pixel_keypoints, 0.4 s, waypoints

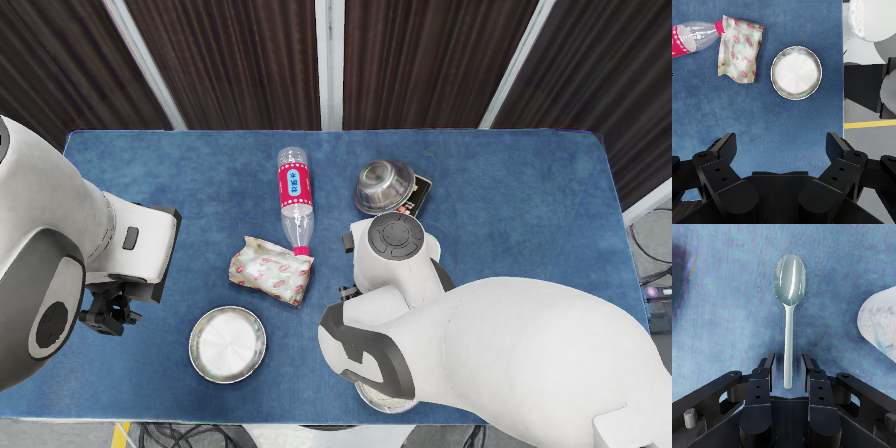R 70 135 879, -1 37 93, 97 -21 9, 26. L -244 71 593, -3 35 94, -13 93 -35, 85. Camera 886, 0 -38 -93

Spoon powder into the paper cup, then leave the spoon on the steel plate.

R543583500529611501545606499
